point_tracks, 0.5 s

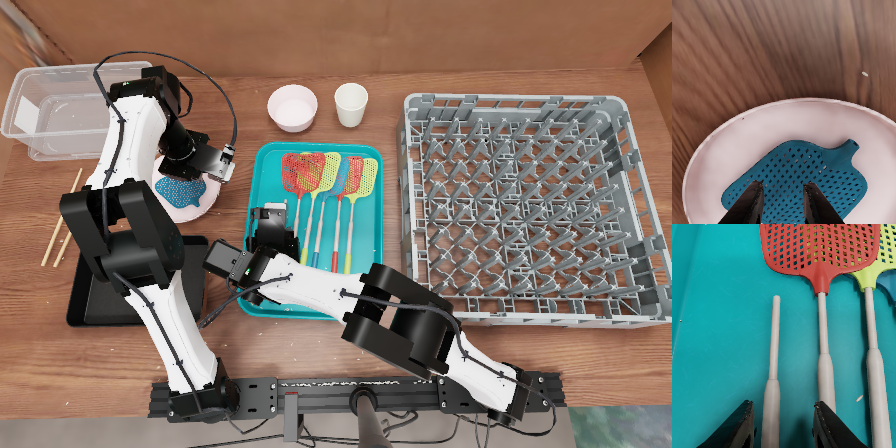R -116 16 799, 9 -45 89, 100 3 -9, 26. L -294 -108 799, 1 34 94, -26 91 -33, 21. Camera 793, -1 -33 -94
0: (267.9, 261.6, 0.692)
1: (271.6, 231.1, 0.801)
2: (292.7, 231.9, 0.797)
10: (176.6, 143.5, 0.686)
11: (195.9, 182.3, 0.792)
12: (203.2, 166.0, 0.806)

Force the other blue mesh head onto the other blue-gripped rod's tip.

0: (264.8, 260.1, 0.686)
1: (267.2, 228.6, 0.794)
2: (289.0, 229.9, 0.791)
10: (176.6, 143.3, 0.686)
11: (195.9, 182.1, 0.792)
12: (203.1, 165.7, 0.806)
